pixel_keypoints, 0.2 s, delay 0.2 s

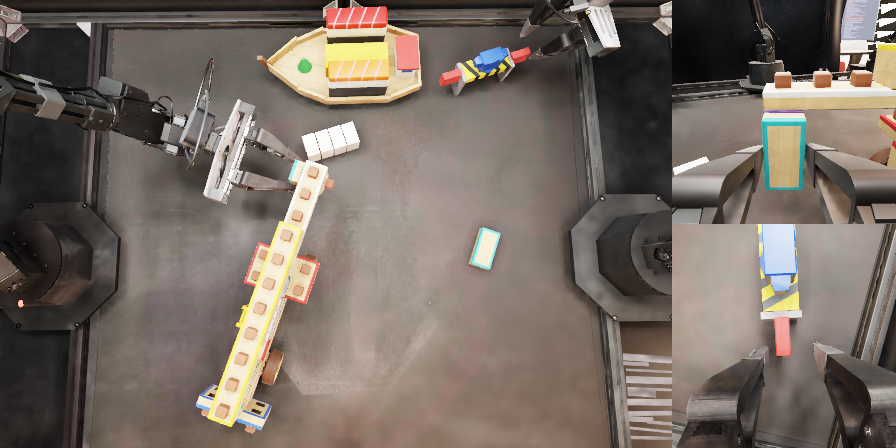R 316 -292 671, -47 23 85, -30 -95 9, 34. L -66 -76 620, 95 32 -3, -32 94 -11, 31. Camera 697, 0 -13 -99

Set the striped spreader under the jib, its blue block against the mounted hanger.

R759171532692267525681228526 L382387500454434503459415497
